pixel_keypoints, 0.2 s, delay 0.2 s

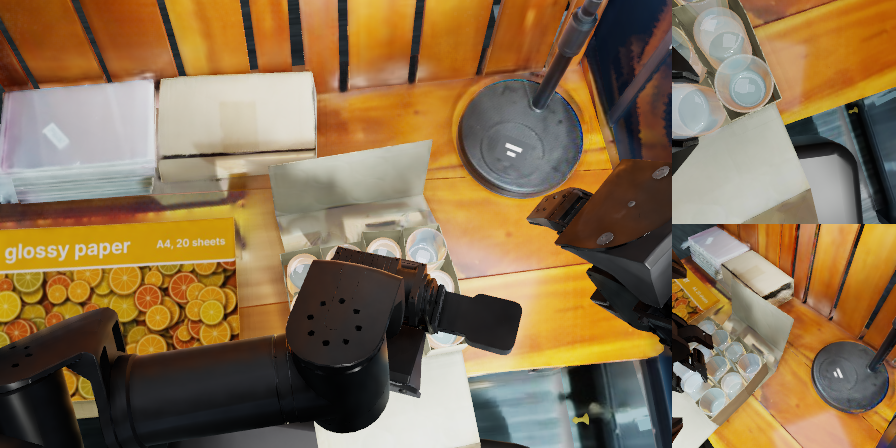R 202 22 679, -38 -11 92, 65 67 35, 94. L 78 126 895, 21 32 92, -26 93 -27, 40. Camera 974, 0 -29 -96

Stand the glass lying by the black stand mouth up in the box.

R831572500689469499763602501 L551626504560690505571629502
